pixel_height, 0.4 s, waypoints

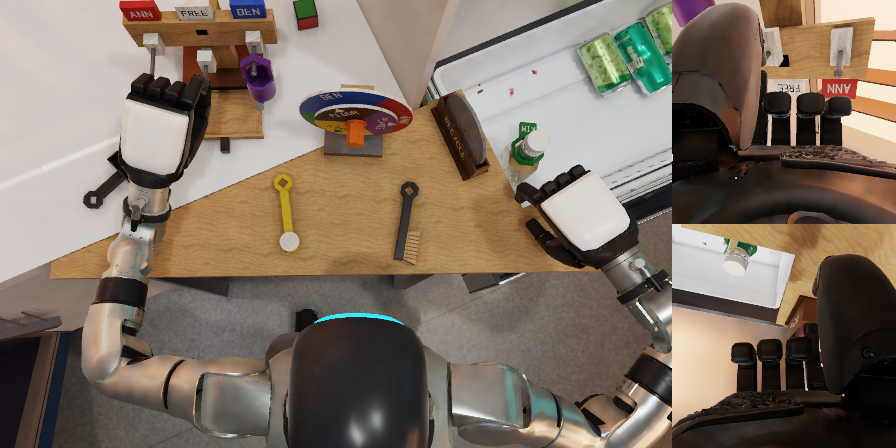R 283 800 165, -57 81 16, -48 -49 73, 33, tips -64 76 186, -70 127 191, -56 85 122, -74 95 116, -93 101 109. L -181 721 330, 49 23 84, -17 97 -17, 4, tips -24 -83 190, -25 -110 194, -29 -83 134, -49 -87 131, -70 -93 128. Camera 878, 0 98 18, 100 0 0

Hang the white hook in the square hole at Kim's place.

R527212077500500500503t500500500i500499500 L203078175504500498496t500500500i500500500
